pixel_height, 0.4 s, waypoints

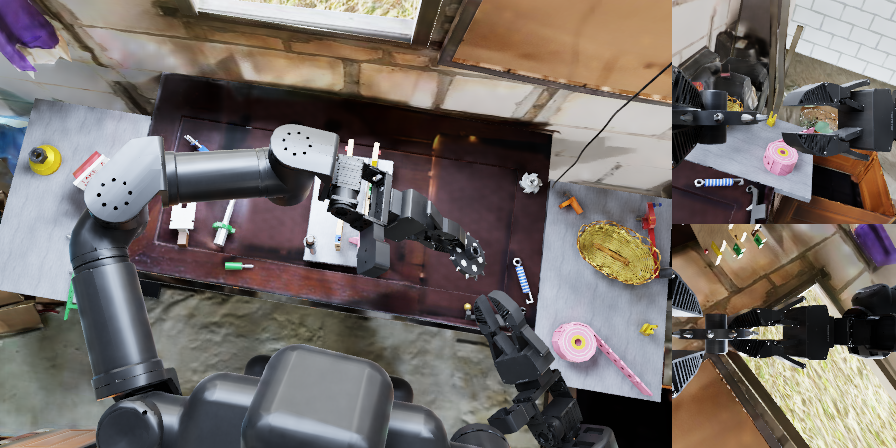R 261 1062 75, -48 -11 87, 56 -81 20, 25. L 207 1048 173, 82 49 -29, -55 81 -21, 10. Camera 1376, 0 98 19, 100 0 0

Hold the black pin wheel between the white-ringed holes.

R484291316500500500499 L457243328500500500490
